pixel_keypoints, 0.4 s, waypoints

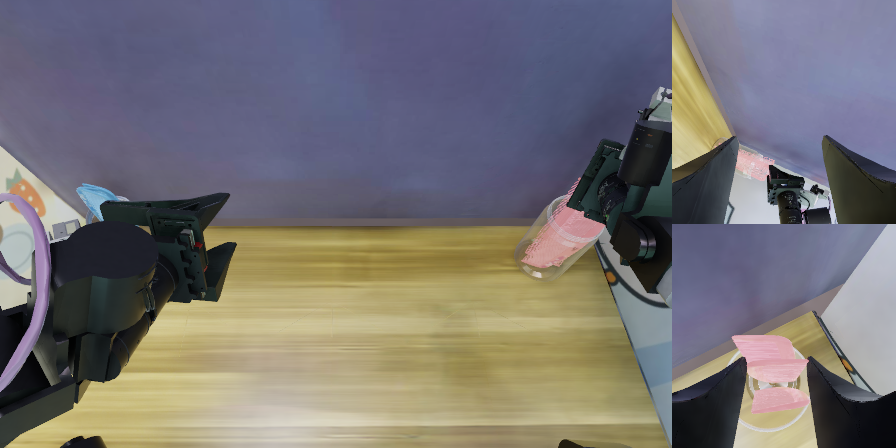R 392 -45 630, 41 -38 83, 89 38 -26, 45. L -133 1 483, 12 -54 83, 1 -84 -55, 63. Camera 717, 0 -53 -85

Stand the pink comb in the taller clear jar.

R772501496742443493780463500 L337609500378450498388547503
